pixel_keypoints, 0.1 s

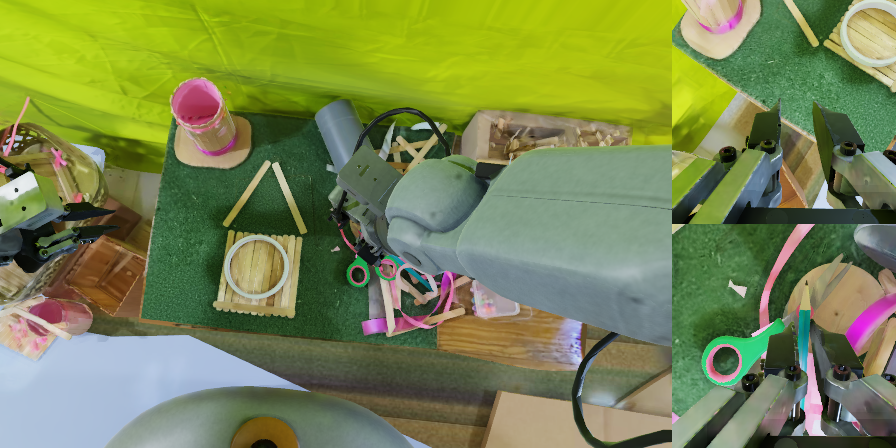R 44 15 748, -17 8 98, 62 -77 17, 9. L -275 -5 641, 49 -8 87, 45 87 -18, 19. Camera 757, 0 -21 -98

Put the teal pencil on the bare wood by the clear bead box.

R553507500526524501535508499 L174507500282517499268471501
